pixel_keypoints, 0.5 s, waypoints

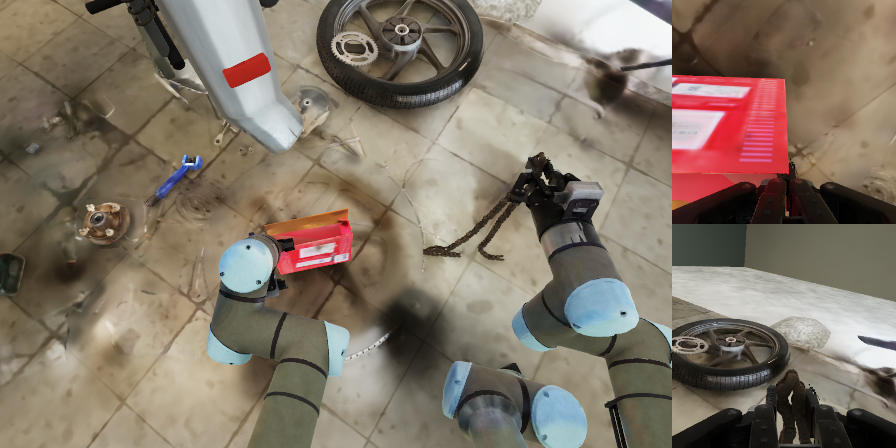R 389 -110 645, 13 -75 64, 99 3 -16, 24. L -160 53 807, -8 -4 100, -98 20 -7, 1. Camera 971, 0 -33 -94

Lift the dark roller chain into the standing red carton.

R745452361700364332711361347 L488552515476536508481532509
